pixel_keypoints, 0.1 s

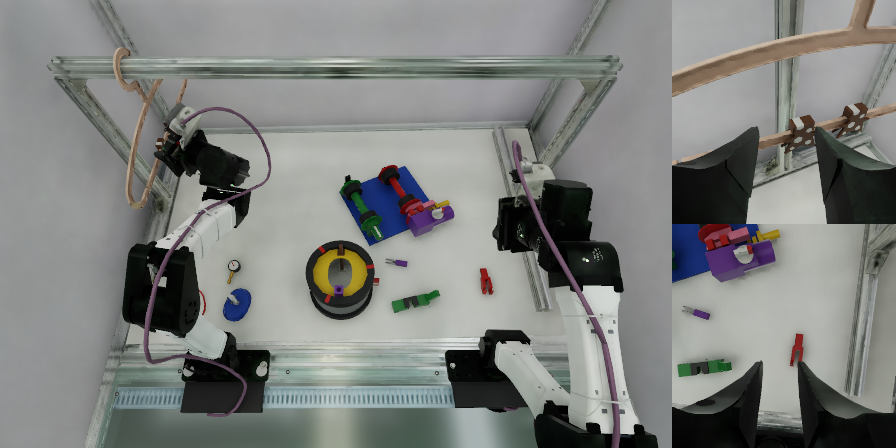R 341 10 788, -5 -30 95, 99 -11 2, 30. L -365 -169 830, -91 -41 10, 41 -83 37, 45. Camera 969, -4 -51 -86

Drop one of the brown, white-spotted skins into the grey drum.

R697539503653509503677505503 L381414508345359512324393507
